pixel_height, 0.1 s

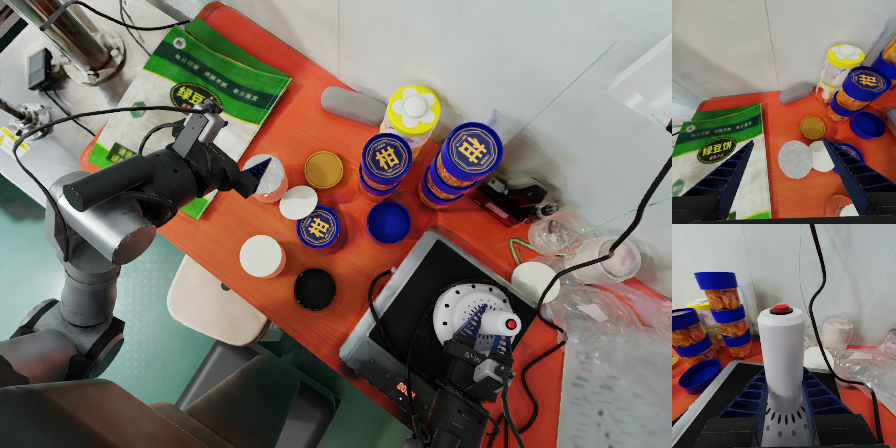R 287 739 -26, 44 12 89, 90 0 -44, 39. L -160 668 273, 52 59 62, 76 2 -65, 103. Camera 885, 0 98 18, 100 0 0

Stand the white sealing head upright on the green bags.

R499315166502500499461
